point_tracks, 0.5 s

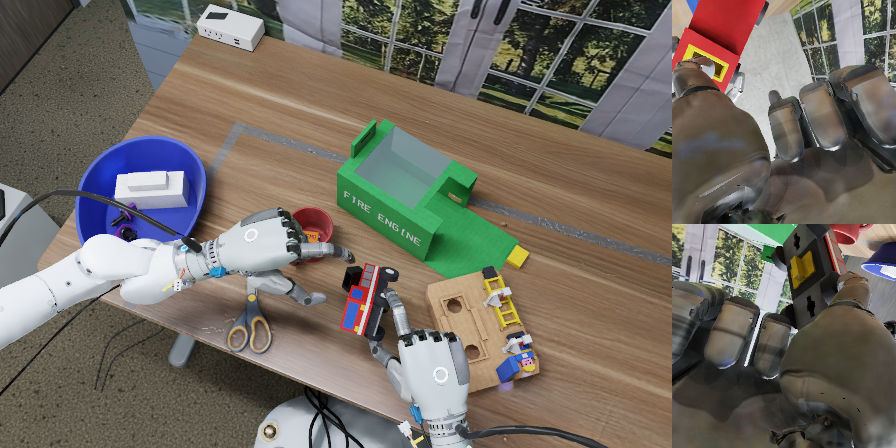R 77 144 865, -25 -44 86, -25 89 38, 67, tips -66 -124 235, -63 -207 236, -23 -142 136, -2 -144 133, 17 -151 126. L -6 77 858, 78 28 56, 53 -78 -34, 65, tips -86 126 221, -87 204 222, -45 148 126, -24 150 123, -4 157 116. Camera 1034, 0 -46 -89
0: (417.1, 372.4, 0.761)
1: (395.4, 295.3, 0.848)
2: (379.1, 343.1, 0.881)
3: (-0.066, -0.124, 0.235)
4: (-0.063, -0.207, 0.236)
5: (-0.023, -0.142, 0.136)
6: (-0.002, -0.144, 0.133)
7: (0.017, -0.151, 0.126)
10: (263.9, 255.7, 0.791)
11: (347.2, 254.0, 0.844)
12: (317.2, 296.9, 0.873)
13: (-0.086, 0.126, 0.221)
14: (-0.087, 0.204, 0.222)
15: (-0.045, 0.148, 0.126)
16: (-0.024, 0.150, 0.123)
17: (-0.004, 0.157, 0.116)

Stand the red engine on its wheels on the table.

0: (426.3, 367.1, 0.754)
1: (393.2, 305.1, 0.849)
2: (382.0, 330.1, 0.862)
4: (-0.063, -0.206, 0.236)
10: (263.9, 273.7, 0.802)
11: (344.9, 261.0, 0.859)
12: (319.6, 311.7, 0.883)
13: (-0.086, 0.125, 0.221)
14: (-0.088, 0.205, 0.222)
